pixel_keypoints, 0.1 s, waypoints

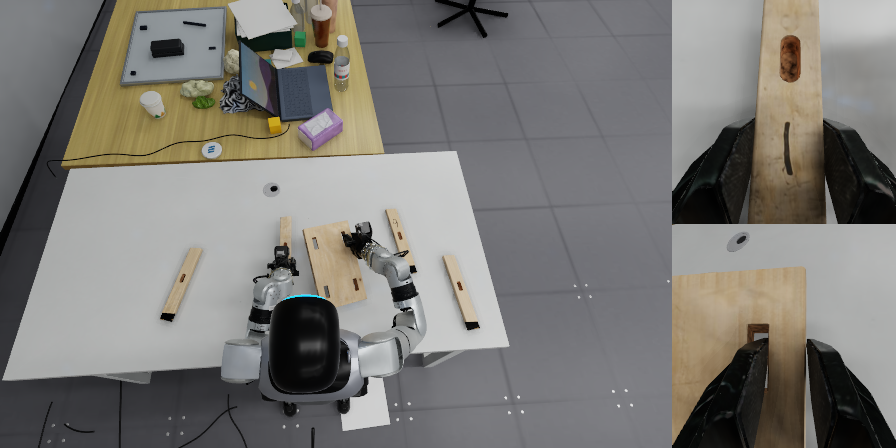R 37 35 1098, -47 -37 80, 88 -15 45, 21. L -153 109 1123, -5 -29 95, 100 -4 4, 35. Camera 1097, 1 -46 -89

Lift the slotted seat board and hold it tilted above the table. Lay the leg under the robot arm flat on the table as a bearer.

R538533484508500468514498462 L452583527459558524453558525
